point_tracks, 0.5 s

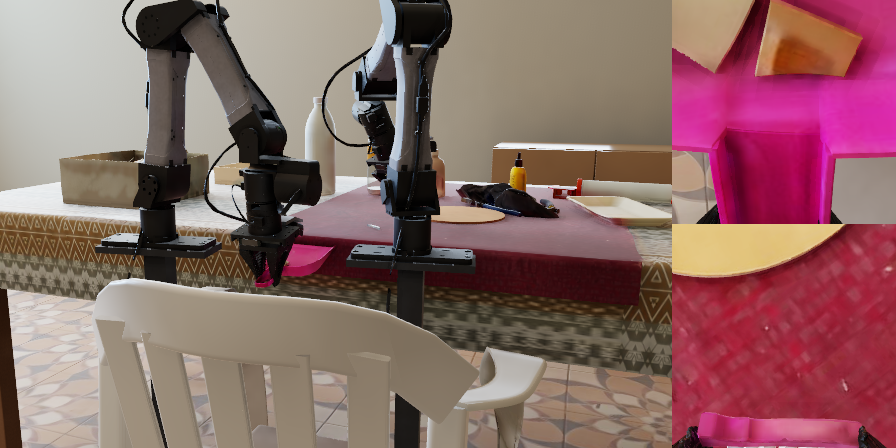R 145 -65 1344, 39 85 36, 52 12 -85, 49. L -117 94 1123, 3 95 32, 94 8 -34, 26. Camera 261, 0 -98 -19
0: (385.0, 140.7, 1.301)
1: (396.3, 191.2, 1.373)
2: (416.5, 193.8, 1.314)
10: (263.8, 212.6, 1.084)
11: (280.8, 280.0, 1.115)
12: (256.7, 277.0, 1.131)

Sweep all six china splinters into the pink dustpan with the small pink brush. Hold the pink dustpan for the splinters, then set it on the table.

0: (357.4, 152.3, 1.277)
1: (375.8, 203.3, 1.334)
2: (383.9, 204.6, 1.312)
10: (264.8, 210.5, 1.089)
11: (276.9, 275.1, 1.130)
12: (266.6, 273.9, 1.137)
